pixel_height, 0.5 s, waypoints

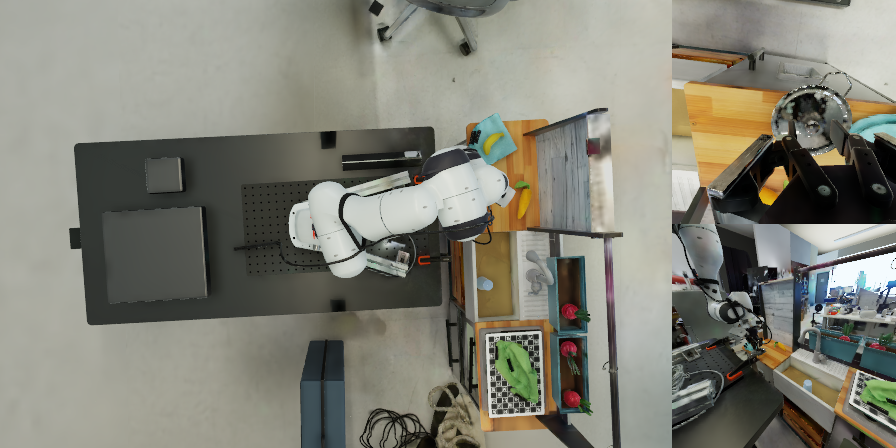R 476 1945 70, 9 100 1, -18 0 98, 39. Camera 2009, -1 100 -3, 100 1 0

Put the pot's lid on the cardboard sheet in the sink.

R480185050501500500499
